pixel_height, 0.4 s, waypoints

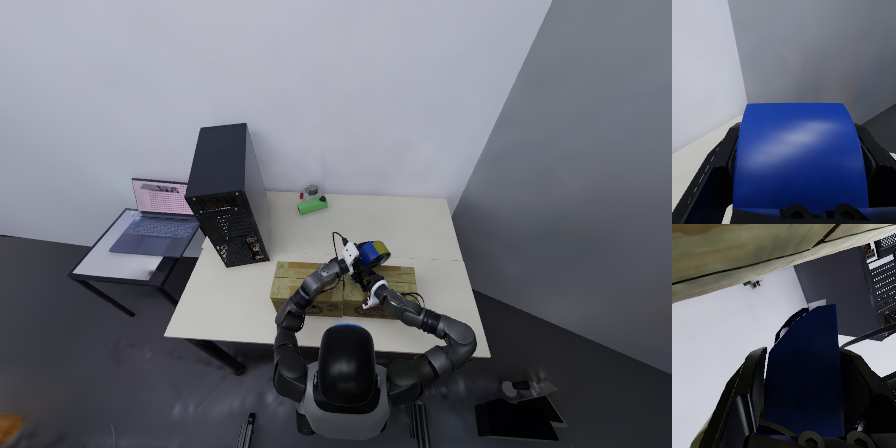R 74 821 471, -54 24 81, -82 -38 -43, 45. L 121 738 495, 89 -6 44, 45 5 -89, 58. Camera 1055, -1 77 64, 100 1 0

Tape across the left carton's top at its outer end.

R360271233500501500475 L375251317499500500477
